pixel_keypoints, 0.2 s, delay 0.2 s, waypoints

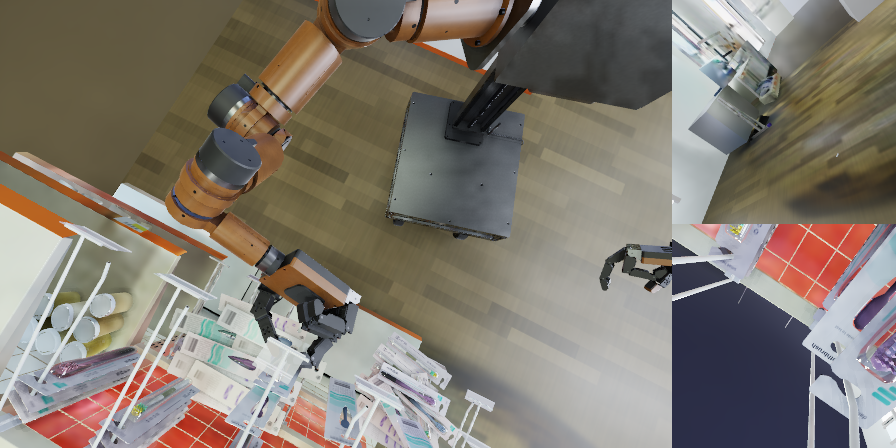R -83 241 540, -38 86 -35, -92 -33 21, 13, tips -97 -81 141, -95 -108 136, -56 -106 134, -37 -90 44, -19 -109 35. L 895 189 924, 9 93 36, -99 5 12, 85, tips -94 67 155, -128 156 153, -104 176 151, -37 91 42, -19 109 35. Base. Head -29 29. Camera 1605, 0 -18 -98

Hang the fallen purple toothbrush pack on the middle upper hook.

R481612495459713498446703496t501500500i500500500m499499500r499499498l500500499 L808541500780595499815594500t501500500i500500500m500500500r500500500l500500500 B500500500 E502500
